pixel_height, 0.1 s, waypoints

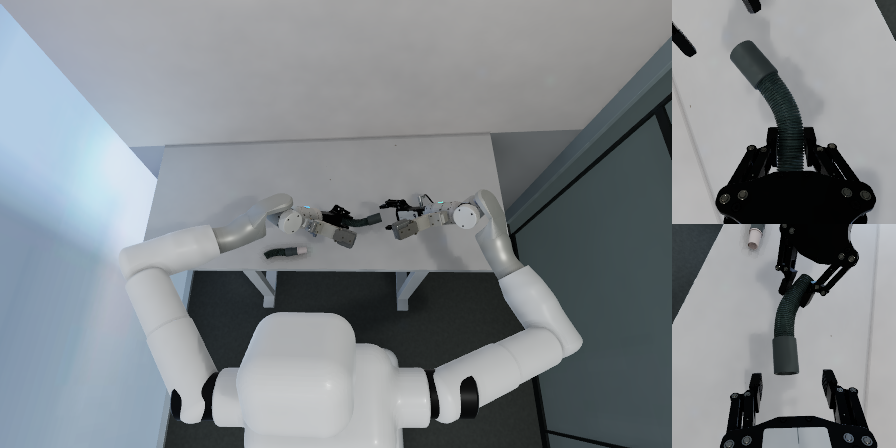R 135 1019 447, -71 66 25, -28 -59 76, 58. L 21 1054 446, 63 74 25, -36 56 -75, 24. Camera 1194, -1 92 39, 100 1 0

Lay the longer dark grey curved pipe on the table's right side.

R386217176500499500501 L347221144501503502485
